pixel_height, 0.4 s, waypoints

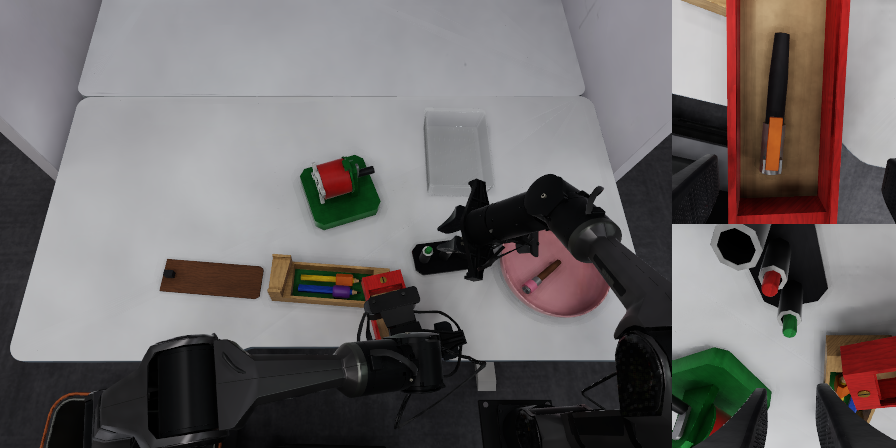R 189 740 303, -45 88 14, -13 9 -99, 26. L 116 776 128, 10 97 23, 96 -15 22, 88. Camera 876, 0 91 41, 100 0 0

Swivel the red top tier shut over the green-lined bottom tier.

R447238136500500500501 L401350063500503501492
